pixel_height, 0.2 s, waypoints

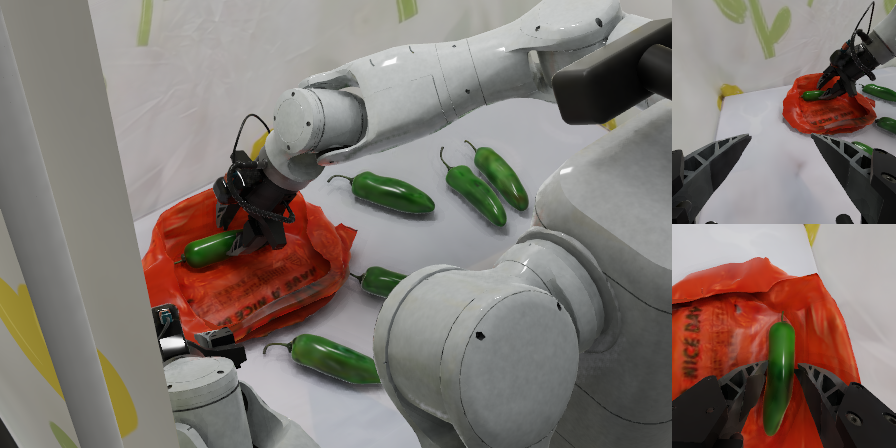R -144 994 950, -53 85 5, -40 -30 87, 38. L -193 894 677, -30 58 76, 93 2 36, 79. Camera 1035, 0 71 70, 100 0 0

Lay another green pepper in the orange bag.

R238214081496502502501
